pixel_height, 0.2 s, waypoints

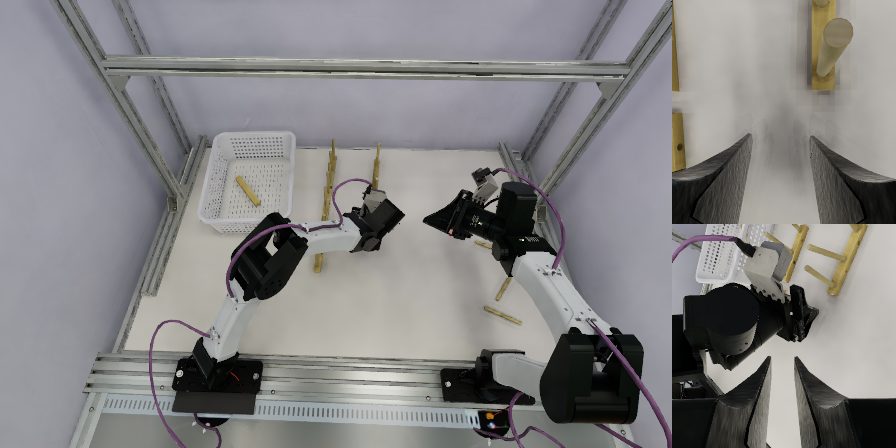R 211 710 493, -64 36 68, 68 67 29, 16. L 59 896 567, -1 71 71, 98 16 -14, 45. Camera 928, -1 83 56, 100 1 0

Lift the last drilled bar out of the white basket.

R431220217500500500499 L364229063504500495499
